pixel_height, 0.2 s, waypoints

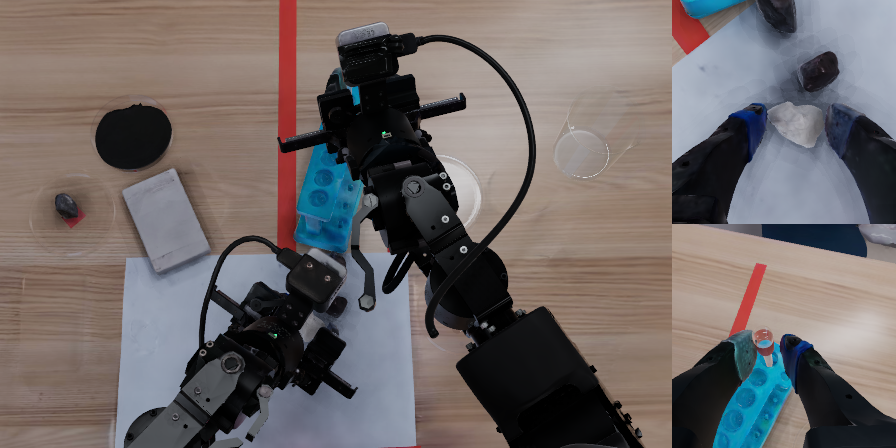R 15 745 381, -22 52 83, 97 -1 26, 16. L -27 886 175, 30 85 43, 81 1 -58, 37. Camera 899, 0 95 30, 100 0 0

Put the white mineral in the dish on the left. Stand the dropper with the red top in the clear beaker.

R351074153500499500491 L314319015501501499463
